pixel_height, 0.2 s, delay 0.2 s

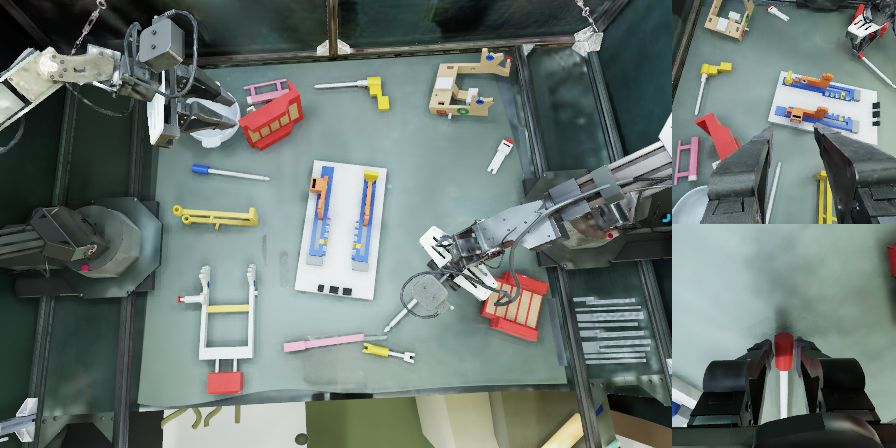R 198 840 117, -14 98 -15, 69 -1 -72, 16. L -165 573 327, 80 60 7, 15 -7 -99, 32. Camera 861, -1 97 26, 100 1 0

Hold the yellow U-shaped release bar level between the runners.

R448255067498521497484 L241129251472489515499
